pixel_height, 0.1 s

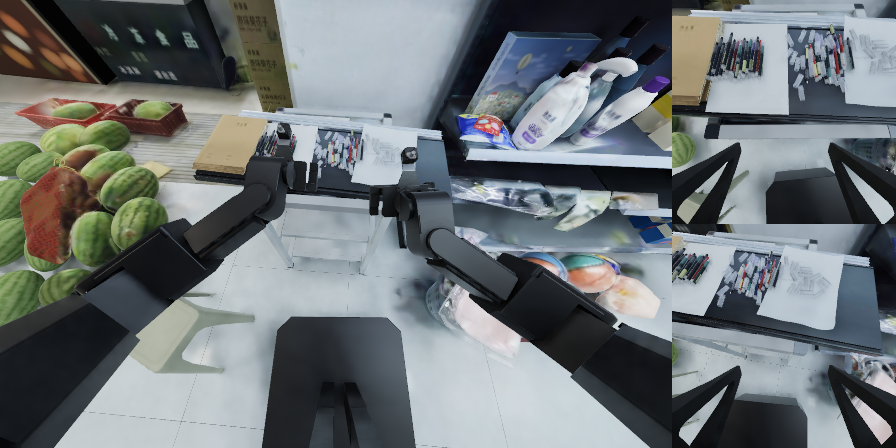R 148 412 311, -6 71 70, 100 0 8, 99. L -110 414 374, 6 76 64, 100 0 -9, 99. Base. Camera 530, 1 88 48, 100 -1 0

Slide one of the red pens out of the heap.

R393195118 L294176116 B510501500
